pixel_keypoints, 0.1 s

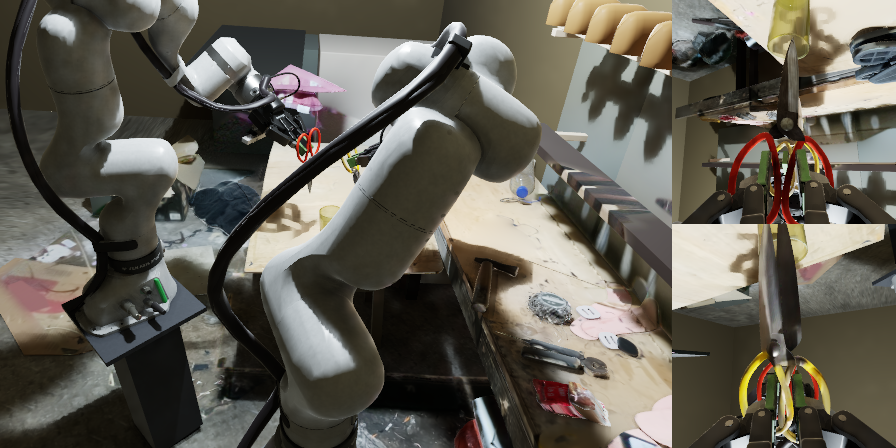R 46 -156 1273, -78 21 58, -45 45 -77, 11. L -80 -193 1323, 67 74 -7, 51 -38 77, 20. Camera 840, 0 -83 -56

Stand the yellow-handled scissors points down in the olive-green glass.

R560385499521404497517408503 L438338501471387494466390506
